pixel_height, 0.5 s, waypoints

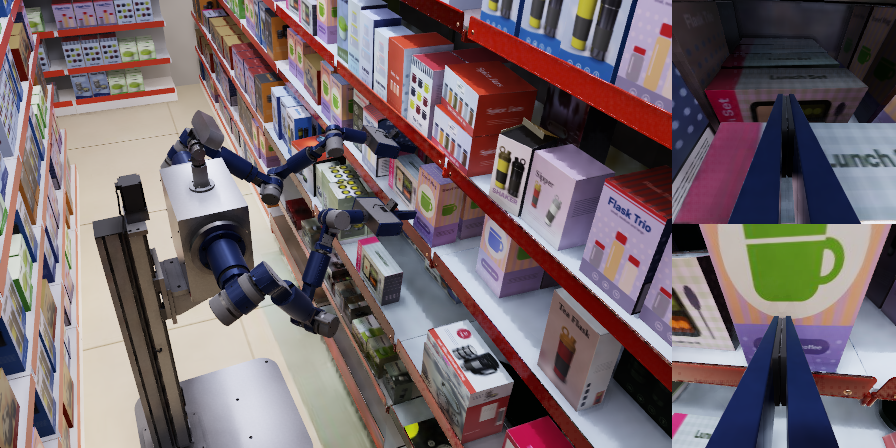R 234 1015 1534, 86 26 44, 45 3 -89, 0. L 262 941 1835, 89 35 27, 30 -2 -95, 0. Base. Camera 1442, 0 56 83, 100 0 0

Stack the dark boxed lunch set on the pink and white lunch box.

R411215426500500500500 L405147500501503493500 B500500500
